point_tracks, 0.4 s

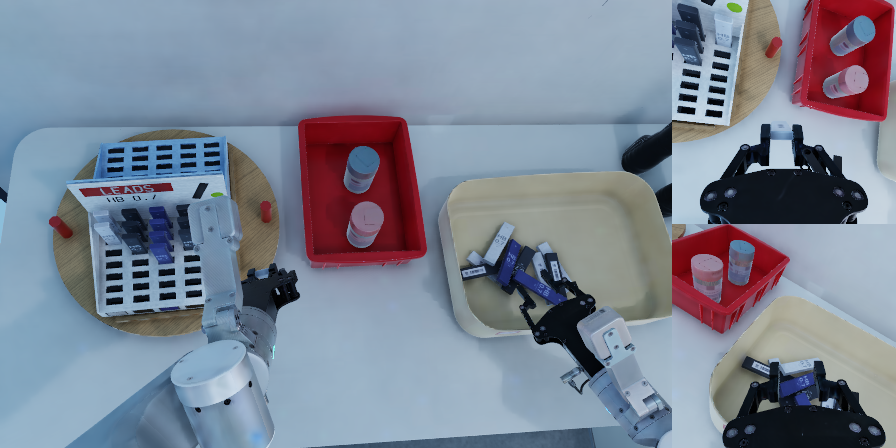R 277 89 774, -41 -68 61, 83 -56 -6, 31. L -88 64 681, -1 -31 95, 96 -26 -8, 19. Camera 868, 10 -35 -93
0: (598.8, 361.4, 0.700)
1: (522.1, 299.3, 0.775)
2: (554.0, 278.7, 0.772)
10: (249.2, 324.4, 0.567)
11: (278.5, 272.9, 0.680)
12: (247.8, 280.9, 0.682)

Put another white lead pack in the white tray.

0: (628.2, 332.4, 0.690)
1: (549.7, 280.5, 0.781)
2: (582.1, 263.2, 0.783)
10: (218.0, 305.9, 0.569)
11: (240.6, 262.4, 0.685)
12: (218.7, 266.1, 0.684)
